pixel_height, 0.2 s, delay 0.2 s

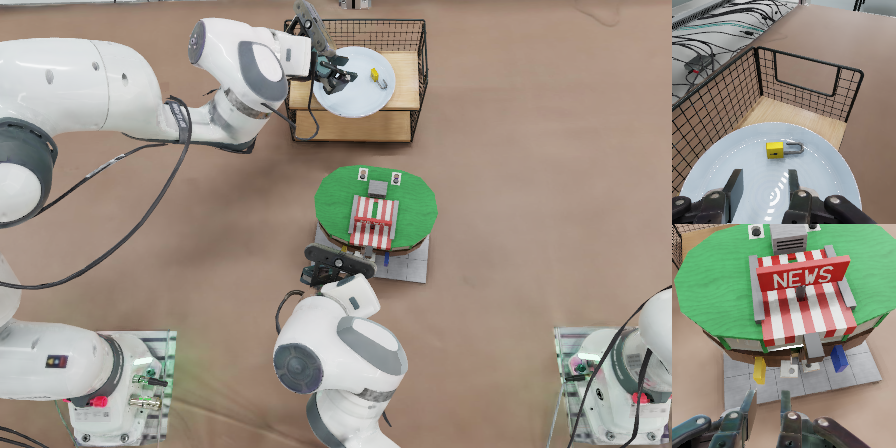R -10 906 212, 19 82 55, 94 0 -33, 22. L -1 836 629, 69 64 33, 43 0 -90, 36. Camera 1065, -3 95 32, 100 3 0

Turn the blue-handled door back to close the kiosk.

R334265160499503501501 L347070229500500500499
